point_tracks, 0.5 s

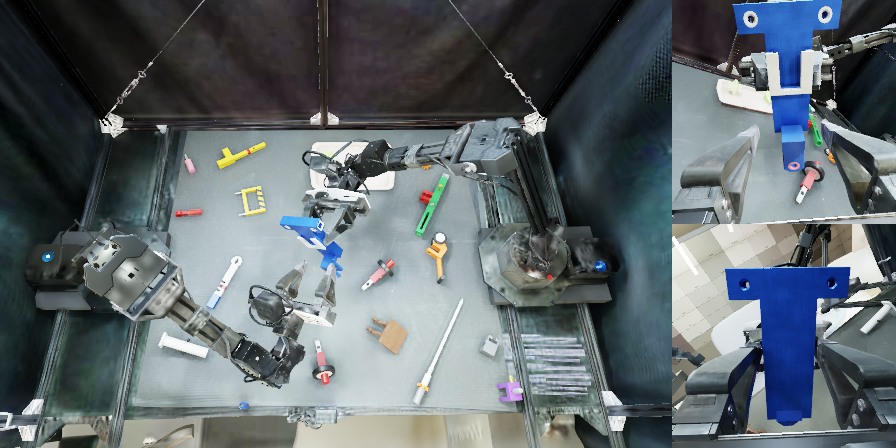R -40 29 843, -44 72 -54, -82 -7 57, 44. L -39 88 859, 33 -86 38, 83 7 -56, 61. Camera 974, 2 -41 -91
0: (341.8, 197.5, 0.908)
1: (329.0, 240.2, 0.825)
2: (303.7, 237.2, 0.862)
10: (295.5, 323.4, 0.814)
11: (333.4, 270.0, 0.836)
12: (301.5, 264.8, 0.881)

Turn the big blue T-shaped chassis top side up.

0: (341.7, 197.4, 0.908)
1: (320.0, 239.1, 0.838)
2: (312.1, 238.1, 0.849)
10: (295.3, 321.1, 0.809)
11: (333.0, 267.2, 0.831)
12: (301.1, 262.2, 0.877)
